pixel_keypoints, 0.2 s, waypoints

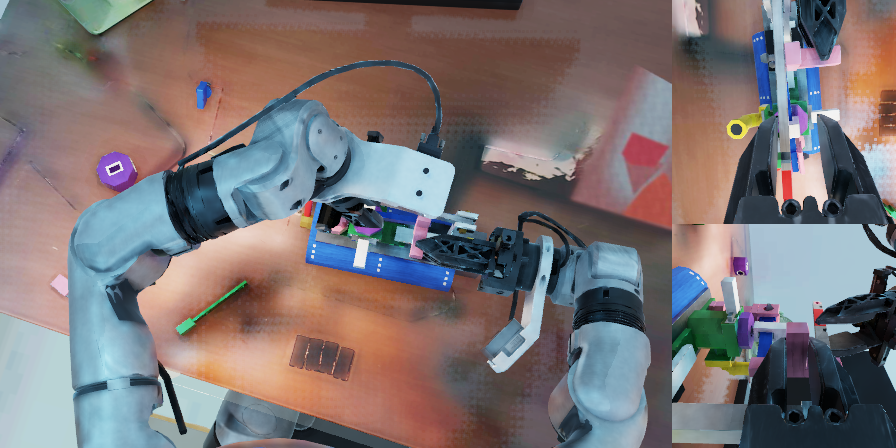R 92 23 846, -98 -19 6, -2 -23 -97, 14. L 44 -16 825, 44 32 84, -26 94 -22, 26. Camera 961, 0 -23 -97

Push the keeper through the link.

R707569500590537492591531508 L454412464513515467525437468
